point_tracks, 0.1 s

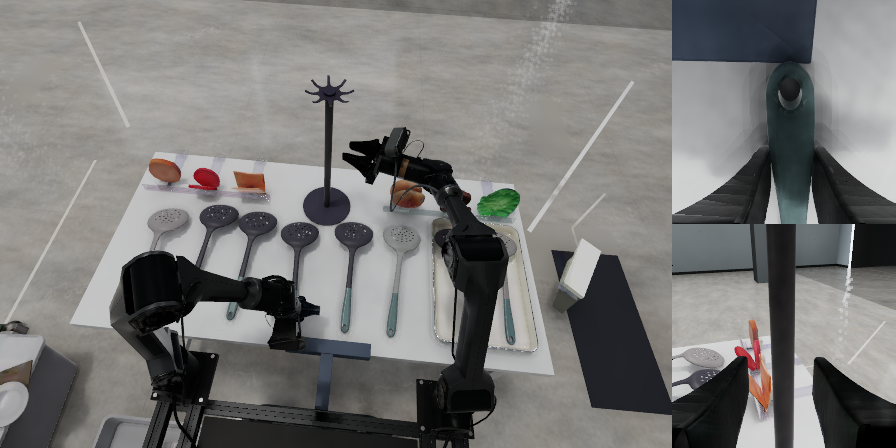R 38 -178 890, -93 -31 19, 37 -78 51, 35. L -110 224 917, -1 35 94, -100 -7 2, 22. Camera 913, 3 -54 -84
0: (398.7, 165.0, 0.866)
1: (347.4, 159.1, 0.876)
2: (355.2, 143.7, 0.904)
10: (286.5, 305.9, 0.805)
11: (283.9, 312.0, 0.917)
12: (300.6, 313.3, 0.917)

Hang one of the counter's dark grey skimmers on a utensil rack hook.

0: (398.7, 165.0, 0.866)
1: (347.3, 159.2, 0.875)
2: (355.3, 143.5, 0.904)
10: (286.5, 305.7, 0.810)
11: (287.5, 312.4, 0.922)
12: (295.3, 313.0, 0.922)
